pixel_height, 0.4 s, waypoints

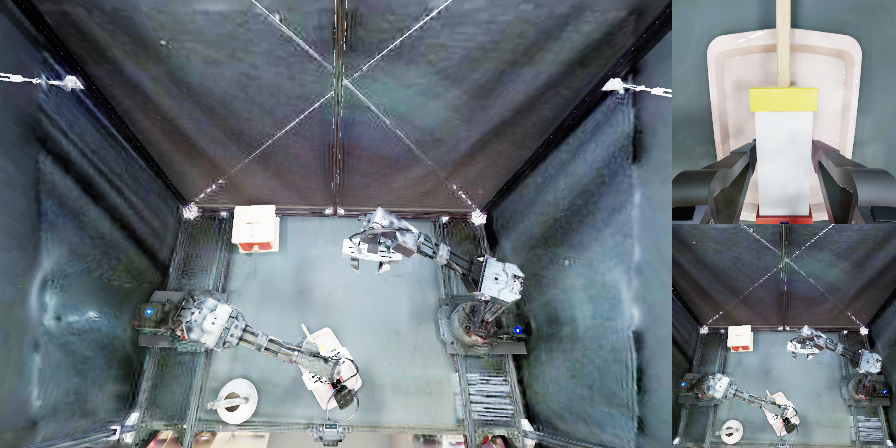R 103 834 268, -2 97 -24, -99 2 15, 45. L -14 1099 40, -4 100 6, 84 1 54, 43. Camera 1144, 2 90 44, 100 -2 0

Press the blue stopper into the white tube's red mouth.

R368271309500500499501 L324364036502500504457
